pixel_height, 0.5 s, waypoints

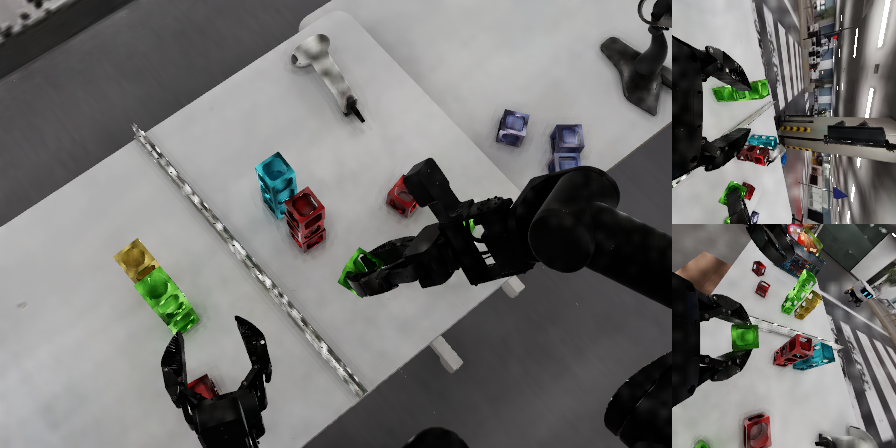R 39 1061 336, -71 71 3, 48 45 75, 45. L -170 981 230, -28 29 92, 96 3 28, 73. Camera 1167, 0 93 36, 100 0 0

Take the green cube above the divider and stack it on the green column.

R324314145464475536455 L257364172521552516501
